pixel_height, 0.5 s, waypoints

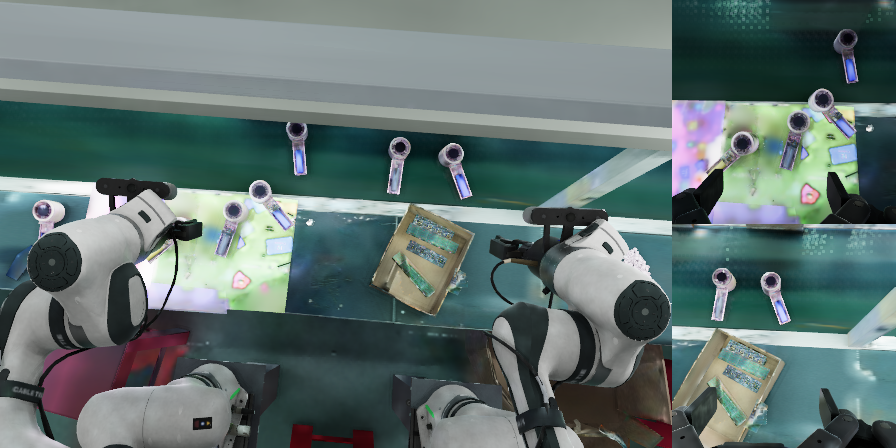R 364 832 179, 0 90 44, 100 1 -3, 89. L -327 835 217, 4 92 39, 100 -1 -8, 89. Camera 1181, 0 97 25, 100 0 0

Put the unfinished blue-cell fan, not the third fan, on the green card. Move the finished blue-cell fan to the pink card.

R482181184480472497500 L241206165465497502500
